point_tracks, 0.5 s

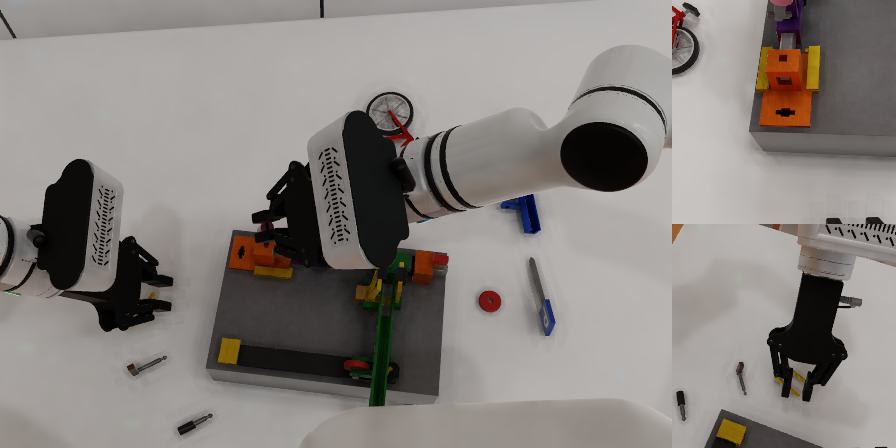R -61 2 662, -69 19 69, -15 -98 12, 11. L -181 70 754, 45 25 86, -1 96 -27, 19. Camera 753, 0 -43 -91
0: (364.9, 197.5, 0.579)
1: (270.4, 243.2, 0.660)
2: (265.5, 209.2, 0.664)
10: (68.7, 270.5, 0.651)
11: (156.7, 312.2, 0.749)
12: (159.6, 274.2, 0.760)

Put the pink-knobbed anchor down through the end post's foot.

0: (307.5, 182.0, 0.595)
1: (239.9, 234.2, 0.686)
2: (241.8, 214.2, 0.693)
10: (68.8, 270.5, 0.651)
11: (156.7, 312.3, 0.749)
12: (159.6, 274.4, 0.760)
